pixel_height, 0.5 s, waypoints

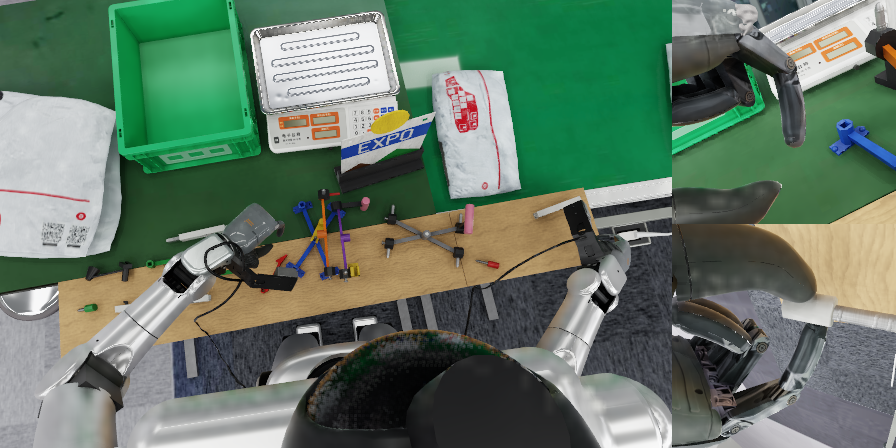R 608 963 180, -1 98 20, 99 -2 16, 14, tips 63 144 97, 66 139 130, 26 100 80, 23 99 84, 8 124 87. L -135 905 166, 24 96 14, -57 26 -78, 22, tips 39 -134 109, 22 -135 145, -11 -109 87, -17 -111 85, -26 -133 88. Camera 1008, 0 98 22, 100 0 0

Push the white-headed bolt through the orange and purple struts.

R592239045500500500486 L290271047486454487505m500500500
